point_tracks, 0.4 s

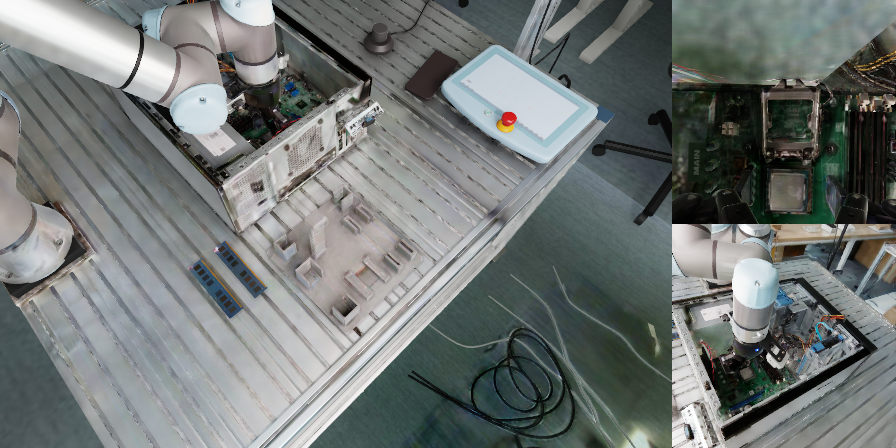R -144 -191 915, -3 48 88, -68 -65 33, 64. Camera 763, 0 -46 -89
0: (261.6, 92.1, 0.810)
1: (281.1, 146.1, 0.901)
2: (255.9, 123.0, 0.929)

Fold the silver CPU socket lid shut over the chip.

0: (257.3, 92.9, 0.804)
1: (272.8, 149.9, 0.890)
2: (247.9, 126.8, 0.918)
